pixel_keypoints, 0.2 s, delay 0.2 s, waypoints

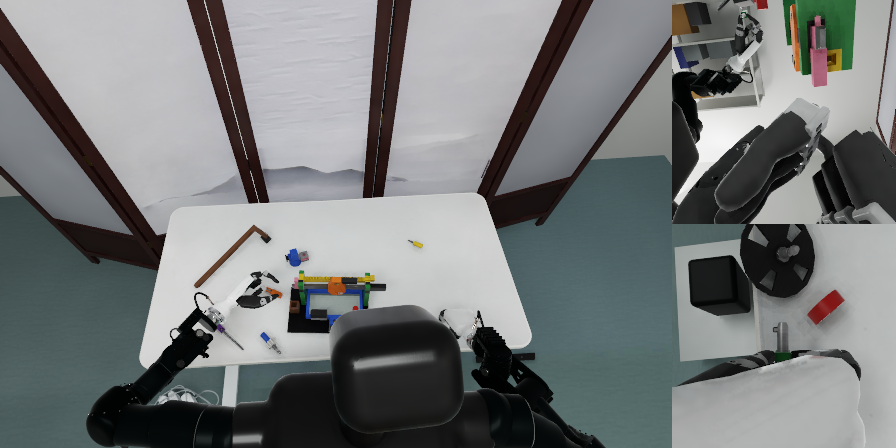R 299 309 1143, -40 56 73, 2 -79 61, 13, tips -18 143 184, -14 176 188, -25 143 149, -46 148 144, -68 151 138. L -164 180 1105, 100 -5 -1, -4 -88 48, 31, tips 44 116 189, 44 186 194, 49 130 148, 69 134 140, 89 138 129. Camera 1182, -1 -57 -82

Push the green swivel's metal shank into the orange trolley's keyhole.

R629614510593645483591637479 L406587463452581470451605481t500501500i500499500m500500500
